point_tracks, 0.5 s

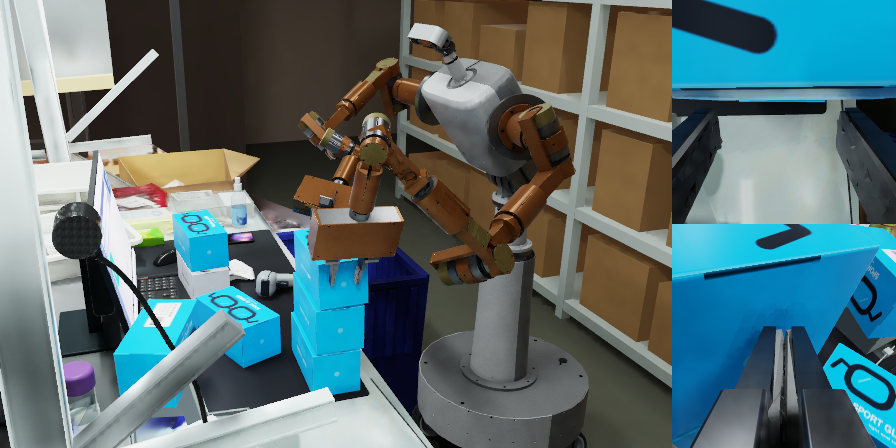R -45 25 1496, -32 69 -65, -95 -26 19, 0. L 16 99 1286, -16 76 63, 96 -4 29, 40. Camera 1279, 0 -94 -34
0: (333.1, 198.6, 1.574)
1: (319.5, 236.7, 1.494)
2: (310.8, 234.2, 1.498)
10: (356.1, 228.4, 1.211)
11: (360.1, 276.3, 1.295)
12: (329.3, 278.3, 1.278)

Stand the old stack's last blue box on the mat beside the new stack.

0: (338.4, 190.6, 1.582)
1: (325.3, 228.2, 1.503)
2: (316.4, 225.8, 1.507)
10: (355.4, 228.7, 1.199)
11: (359.4, 277.0, 1.283)
12: (328.4, 279.1, 1.266)
